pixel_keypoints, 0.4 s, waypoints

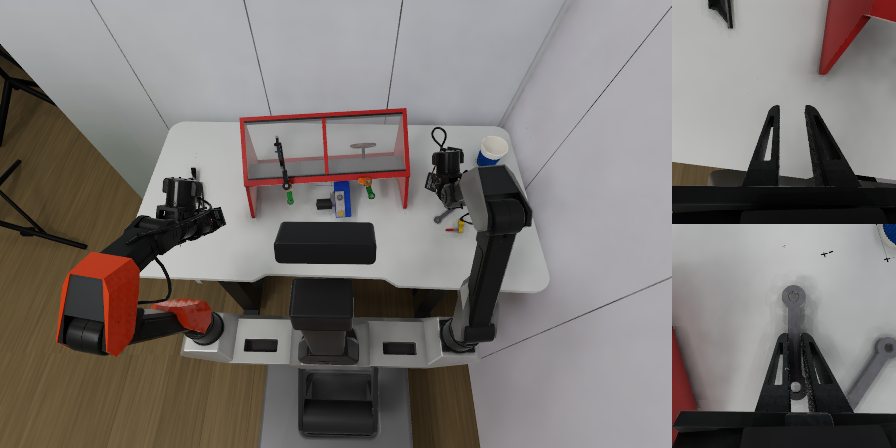R 318 -124 1048, 20 -26 94, 96 23 -14, 10. L -311 -12 891, 3 -16 99, 97 -25 -7, 21. Camera 892, -2 -48 -87

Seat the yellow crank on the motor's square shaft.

R607453512600441509607443511 L359505500386491500373495500
